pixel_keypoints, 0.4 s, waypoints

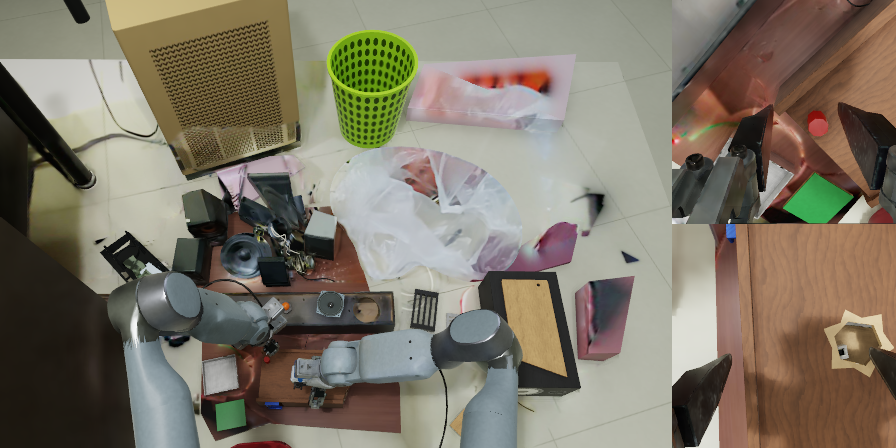R -73 458 1362, -28 46 84, 2 -88 48, 90. L -193 349 1383, 4 41 91, 73 61 -31, 41. Camera 1528, -2 -48 -88

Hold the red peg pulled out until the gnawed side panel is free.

R485729500473770502475713498 L422681499434707496422687496
